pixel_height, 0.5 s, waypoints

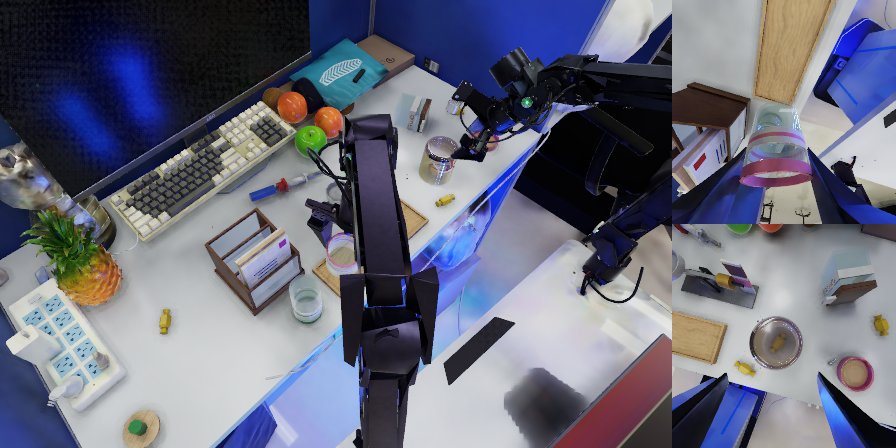R 274 641 652, -45 86 26, 51 1 86, 88. L 14 622 365, -16 98 -11, 88 9 -47, 63. Camera 766, 0 83 56, 100 0 0

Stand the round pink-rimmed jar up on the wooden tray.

R462142126498500498500 L344249104486504500459
